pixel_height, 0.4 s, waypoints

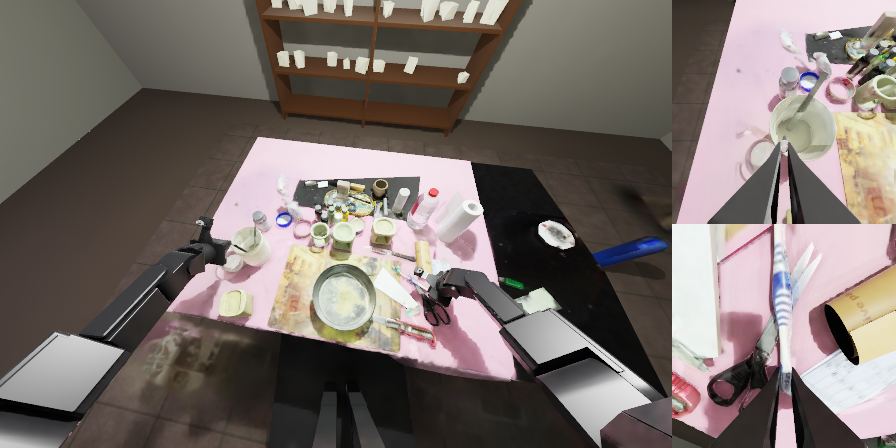R 356 761 142, 1 100 -1, 61 0 80, 12. L -355 599 270, 13 74 66, 99 -2 -16, 7. Base. Camera 776, 0 87 50, 100 0 0

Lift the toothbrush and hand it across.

R437291062499501503488 L229244169499500500525
